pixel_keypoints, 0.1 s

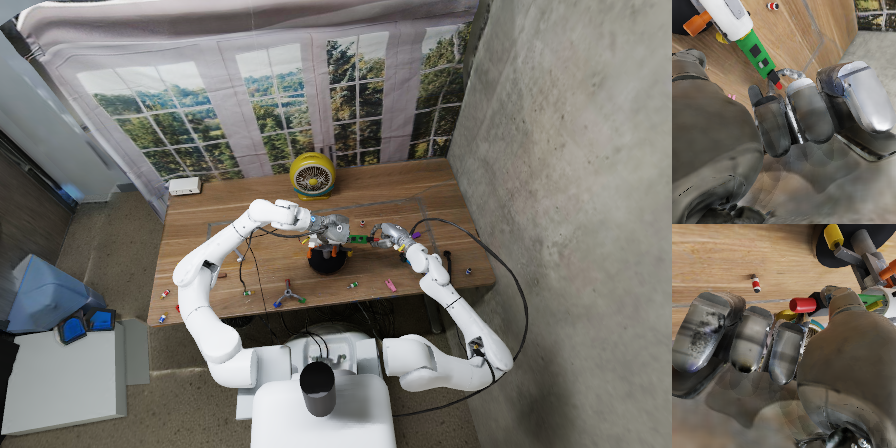R 142 62 1398, -56 37 74, -17 82 -55, 16, tips -34 -153 236, -33 -177 236, -11 -149 138, 8 -150 135, 27 -154 126. L -3 54 1271, -8 12 99, 98 -19 10, 52, tips -58 137 235, -58 200 235, -27 152 133, -6 155 129, 17 164 122. Camera 1406, -1 -55 -84

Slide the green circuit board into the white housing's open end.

R554507501534520498533526504i500500500 L502518500510520500489525500t500501500i500500500
